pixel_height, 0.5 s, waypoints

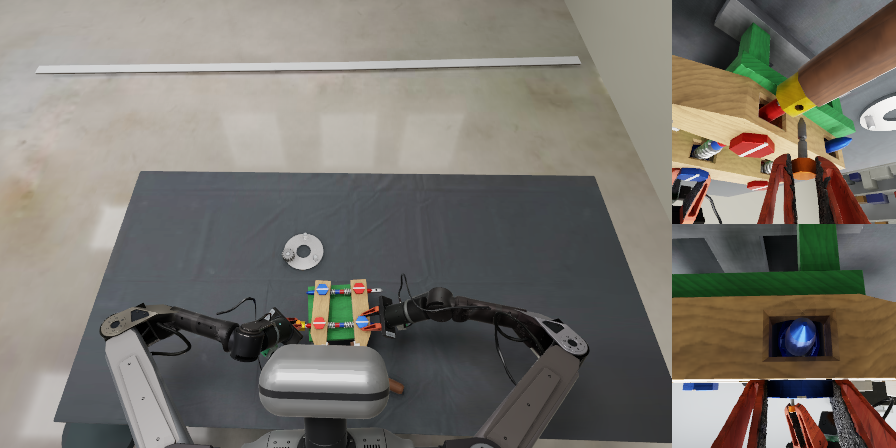R 65 1071 296, -77 64 -2, 2 0 -100, 32. L -121 1038 284, 35 84 41, -72 -5 70, 12. Camera 1212, -1 87 50, 100 2 0

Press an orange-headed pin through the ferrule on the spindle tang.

R365321141500500500468 L298323169500500500488
